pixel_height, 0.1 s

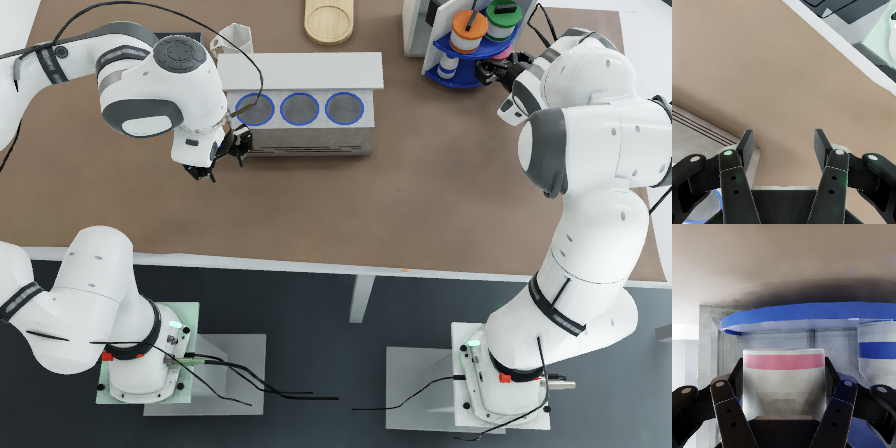R 395 1029 866, -32 40 86, -94 -1 -34, 71. L -214 922 486, 0 100 0, -84 0 -54, 60. Camera 1094, 1 93 37, 100 -1 0

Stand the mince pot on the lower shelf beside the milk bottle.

R485053045498501499460 L225169172500500500500
